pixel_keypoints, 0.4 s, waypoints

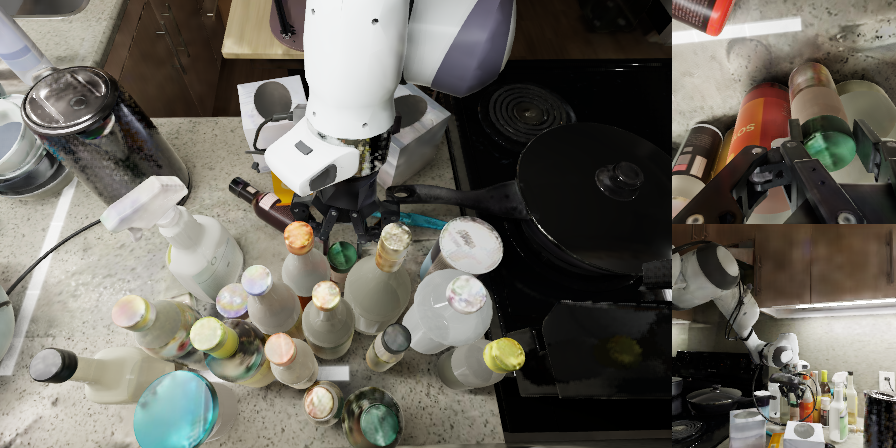R 10 34 522, -2 66 75, 100 9 -5, 43. Camera 592, 0 -45 -90

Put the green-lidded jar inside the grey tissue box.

R514420502501513501516516504
